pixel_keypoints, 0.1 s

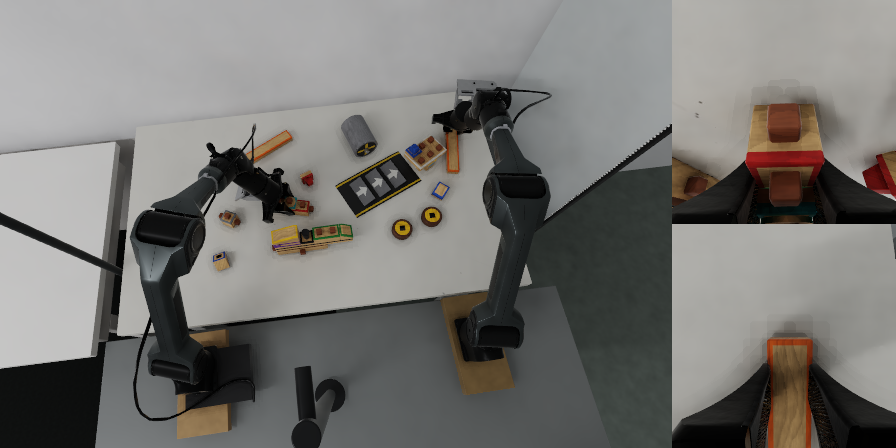R 330 -265 1051, 4 11 99, 100 7 -4, 31. L -120 -46 978, 51 38 77, 13 -92 36, 31. Camera 908, -2 -37 -93

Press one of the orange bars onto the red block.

R629334497613360497620360498 L425442496456468491454478502
